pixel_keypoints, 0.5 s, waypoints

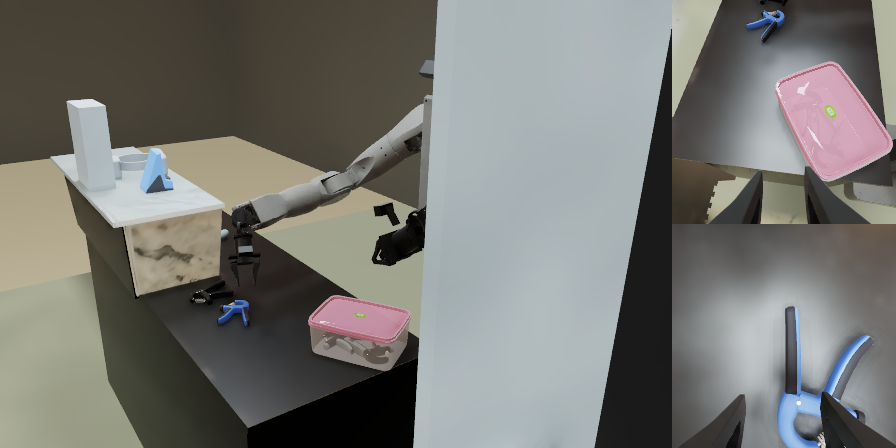R -286 188 1893, 12 97 -20, -98 7 -20, 47. L 104 80 1416, -51 41 76, 75 -23 63, 26. Base. Head 0 55. Camera 937, 0 -94 -34

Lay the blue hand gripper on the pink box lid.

R408560490424613490400618490 L573521500551546502535555498 B500500500 E500501
